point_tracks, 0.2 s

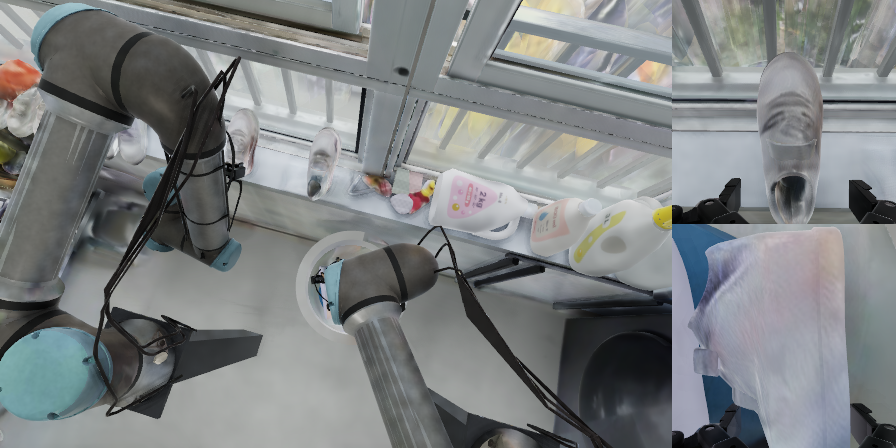R -24 204 1384, -19 21 96, -97 9 -21, 88. L -307 -174 1046, 16 -32 93, 96 26 -7, 87. Camera 1097, 0 -27 -96
0: (335.6, 276.5, 1.269)
1: (343.5, 277.1, 1.395)
2: (315.2, 280.5, 1.373)
10: (206.1, 170.2, 0.934)
11: (244.8, 166.9, 1.042)
12: (208.7, 157.5, 1.050)

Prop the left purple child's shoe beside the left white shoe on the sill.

0: (335.4, 276.6, 1.272)
1: (338.2, 277.8, 1.394)
2: (320.4, 279.9, 1.380)
10: (206.0, 170.1, 0.934)
11: (244.7, 166.8, 1.042)
12: (208.7, 157.5, 1.050)
